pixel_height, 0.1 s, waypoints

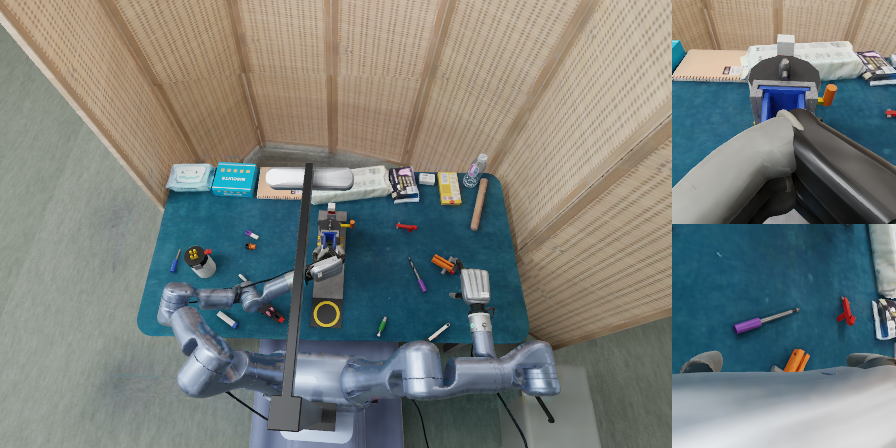R 376 1128 390, -38 80 47, 4 -49 87, 96, tips -13 75 142, -19 157 146, -29 85 92, -45 83 82, -60 78 70. L -22 1131 494, 4 49 87, 100 -3 -3, 54, tips -1 87 124, 15 131 146, 19 65 66, 34 65 59, 50 71 53. Camera 1322, 0 89 46, 100 0 0

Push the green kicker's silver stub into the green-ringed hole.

L329249191501500499507t500501499i500500500l500500500
